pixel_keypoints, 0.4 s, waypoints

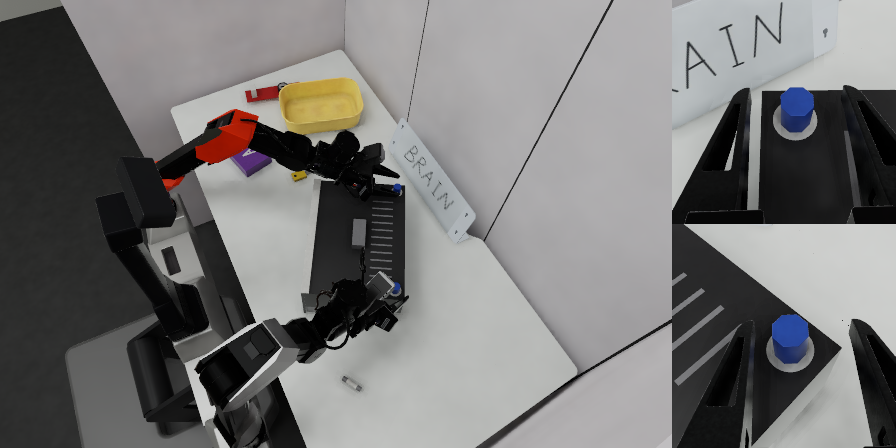R 124 148 1080, 70 -33 63, 65 67 -37, 47. L 136 -95 1216, 93 24 29, -6 86 -51, 47. Camera 1157, 0 -51 -86

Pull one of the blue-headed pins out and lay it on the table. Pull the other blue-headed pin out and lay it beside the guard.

R524634511550584509570613511 L517425506562461508562430504
